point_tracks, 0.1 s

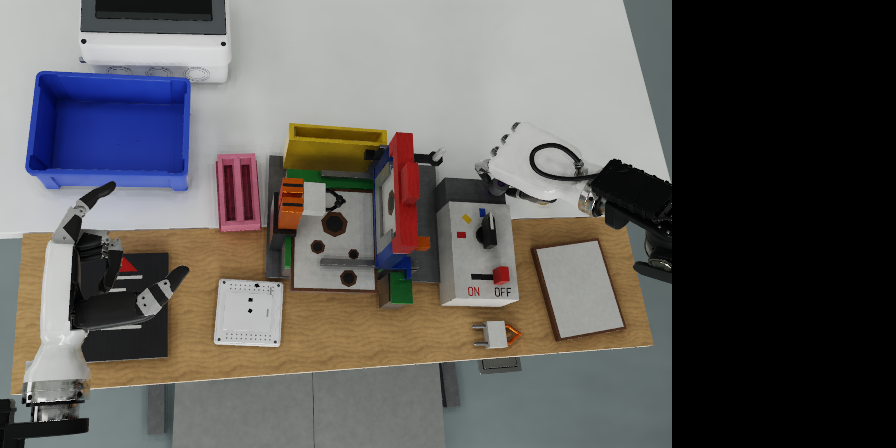R 227 -53 800, -29 54 79, -89 -45 -2, 24, tips -111 116 151, -124 164 166, -106 114 121, -122 112 104, -143 110 95. L -184 6 553, 77 -63 1, -63 -77 8, 96, tips 45 84 183, 45 208 189, 52 125 145, 71 129 131, 93 133 126. Camera 774, 17 -29 -94
0: (549.0, 128.3, 0.705)
1: (512.6, 192.8, 0.801)
2: (484.9, 178.6, 0.800)
3: (-0.111, 0.116, 0.151)
4: (-0.124, 0.164, 0.166)
5: (-0.106, 0.114, 0.121)
6: (-0.122, 0.112, 0.104)
7: (-0.143, 0.110, 0.095)
10: (49.2, 308.7, 0.552)
11: (109.6, 183.7, 0.557)
12: (182.6, 276.4, 0.549)
13: (0.045, 0.084, 0.183)
14: (0.045, 0.208, 0.189)
15: (0.052, 0.125, 0.145)
16: (0.071, 0.129, 0.131)
17: (0.093, 0.133, 0.126)

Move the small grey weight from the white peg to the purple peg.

0: (545.5, 131.6, 0.712)
1: (507.4, 194.0, 0.808)
2: (485.2, 182.8, 0.807)
3: (-0.111, 0.115, 0.151)
